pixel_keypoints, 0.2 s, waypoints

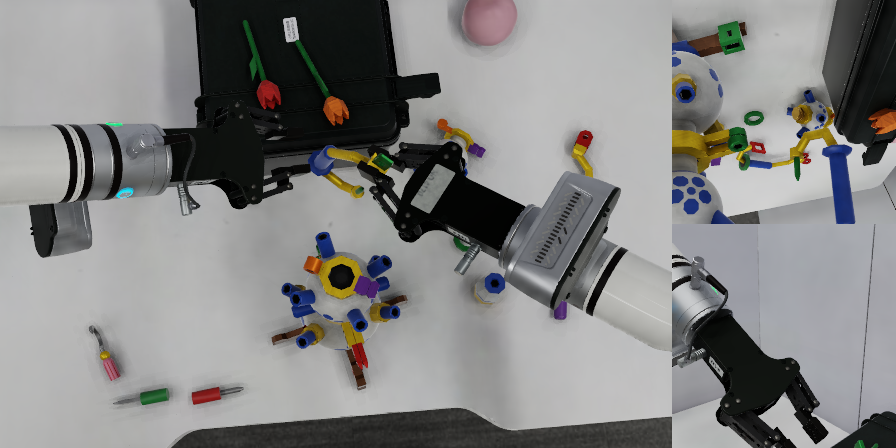R 36 -51 735, -80 -44 41, 55 -81 19, 13. L -43 -64 757, 75 -9 65, -18 -98 7, 29. Camera 977, 0 -27 -96

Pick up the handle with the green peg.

R663502501537424503550397499 L336402500448351500459438500
